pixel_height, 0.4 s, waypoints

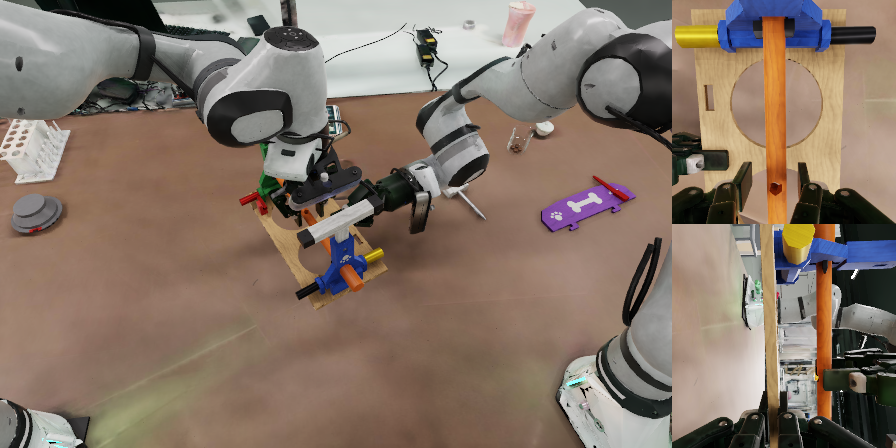R 1 691 560, -86 0 -52, -1 -100 1, 9. L -54 632 521, -1 100 -1, -86 -1 -51, 42. Camera 857, 0 79 62, 100 0 0

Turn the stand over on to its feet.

R339219166499500499491 L304201262501500500499
